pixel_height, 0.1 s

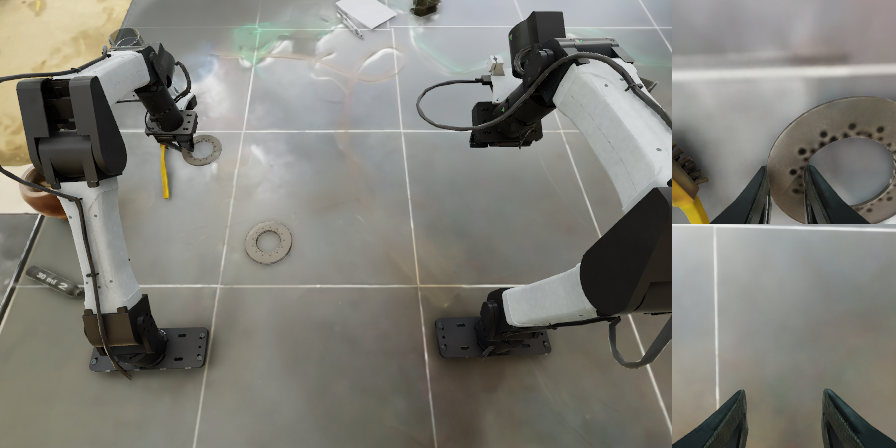R 275 520 439, -1 94 33, 100 0 4, 45. L -362 695 567, 0 100 4, 100 0 -2, 23. Camera 708, 0 89 46, 100 0 0

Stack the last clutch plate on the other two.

R486140188500500500499 L182145028497500500494
